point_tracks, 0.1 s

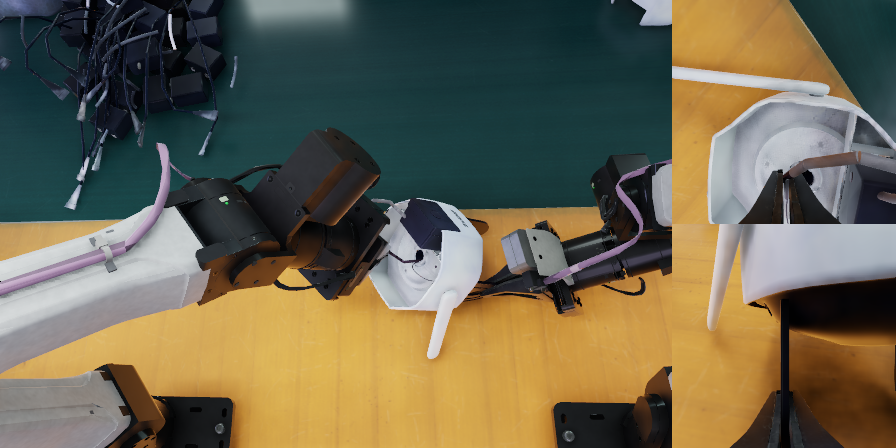R 186 78 651, -83 32 45, -15 -91 38, 3. L 49 27 610, 57 10 82, 53 -81 -27, 3. Camera 690, -11 -37 -92
0: (595.8, 259.3, 0.598)
1: (493.4, 298.0, 0.647)
2: (488.4, 279.7, 0.656)
10: (315.7, 239.7, 0.513)
11: (385.2, 240.2, 0.607)
12: (374.1, 256.2, 0.614)

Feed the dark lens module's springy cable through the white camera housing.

0: (595.8, 259.1, 0.598)
1: (493.0, 296.6, 0.648)
2: (488.7, 280.7, 0.655)
10: (322.4, 250.7, 0.500)
11: (368.3, 246.7, 0.610)
12: (359.0, 261.6, 0.613)
